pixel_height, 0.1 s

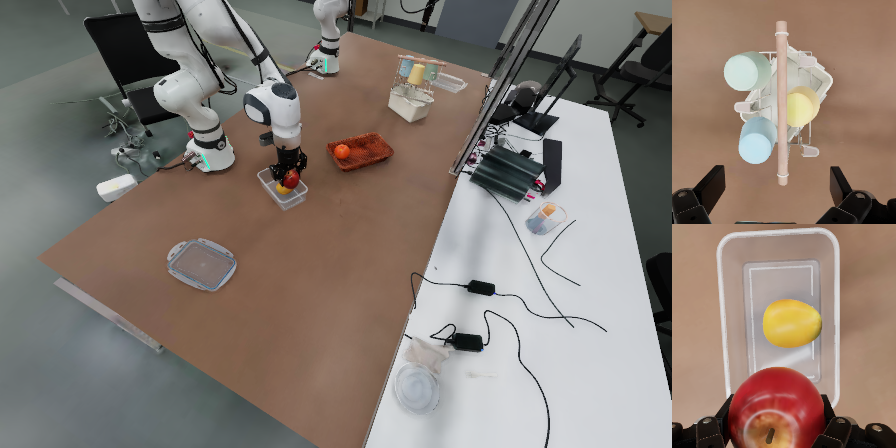R -124 741 736, -2 100 0, 79 2 61, 69. L 451 452 1500, 0 100 0, -34 0 -94, 88. Camera 868, 6 81 59, 100 -7 0

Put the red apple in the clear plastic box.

R287179132500497498460 L424028417500500500501
